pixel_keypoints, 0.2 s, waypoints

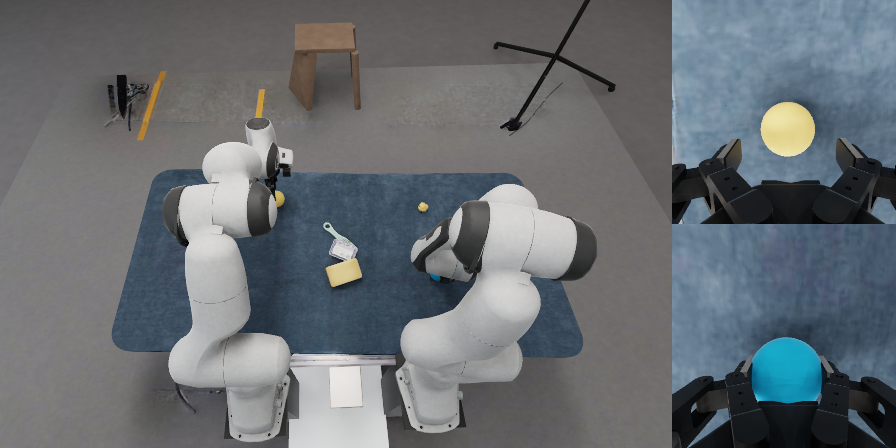R 356 161 1240, 0 52 86, 5 86 -52, 51. L -231 -127 1350, 0 52 85, 4 85 -52, 85. Camera 1181, 0 -52 -86

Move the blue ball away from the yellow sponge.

R613547500601549507607592493 L434424515439471514440438513
